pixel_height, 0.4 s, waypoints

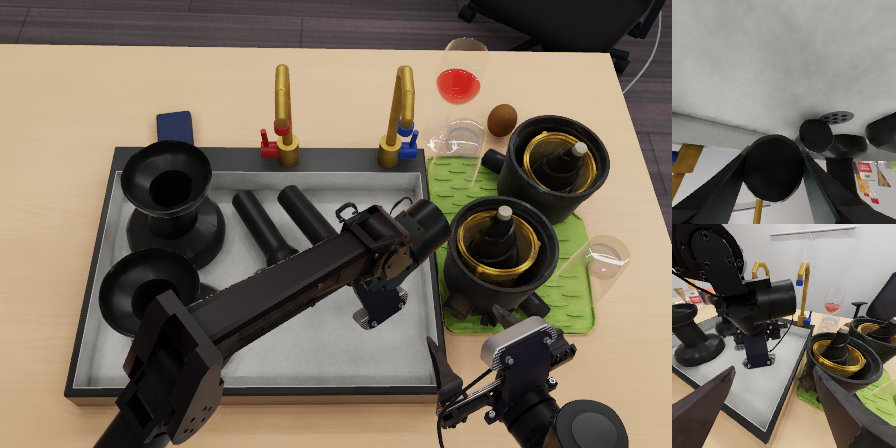R 173 667 244, -43 21 88, 90 0 44, 87. L 21 778 404, -28 81 51, -82 6 -56, 55. Camera 853, 3 87 50, 100 -3 0

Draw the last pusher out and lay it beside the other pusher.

R468331186500500500501 L332259038502507510459
